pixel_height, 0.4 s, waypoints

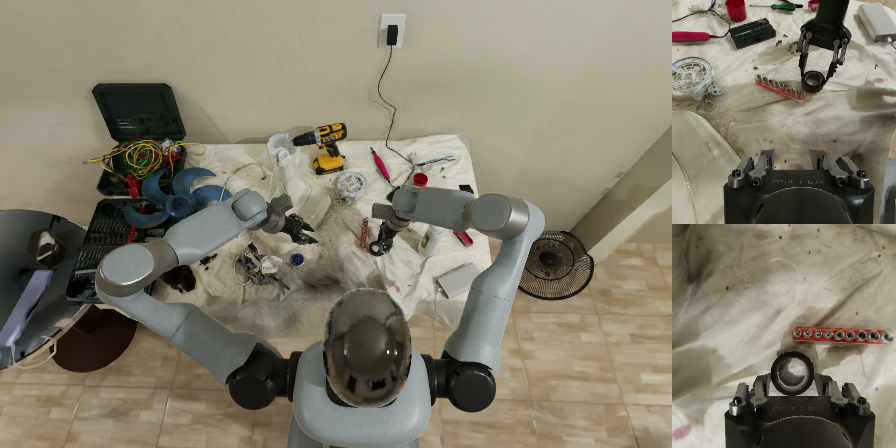R 124 1255 649, -23 97 1, 9 1 100, 52. L -91 1143 636, 54 82 18, 32 -1 -95, 42. Camera 1273, -2 86 51, 100 2 0

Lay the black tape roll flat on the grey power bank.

R378247020501500500459 L314236131500500500499
